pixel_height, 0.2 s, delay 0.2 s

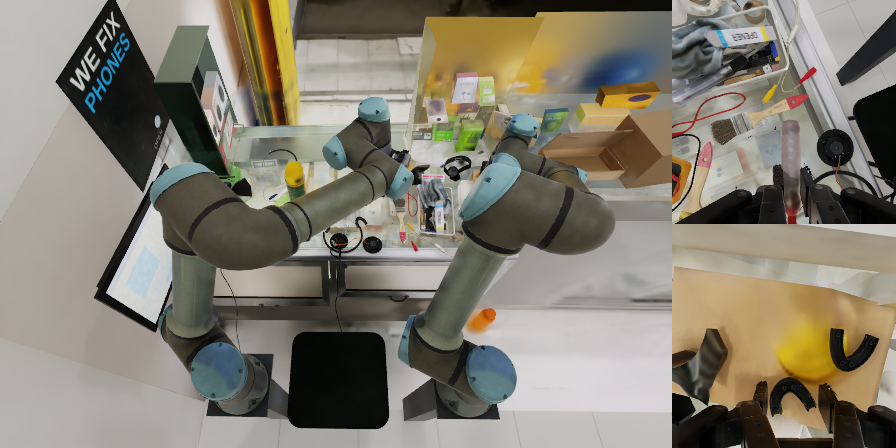R 500 1014 742, 0 100 0, 11 0 -99, 45. L 133 906 671, 16 98 -7, -39 0 -92, 16. Camera 1090, -1 85 52, 100 1 0

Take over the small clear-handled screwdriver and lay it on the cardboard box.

R485190094500503503510 L382191185500500500484
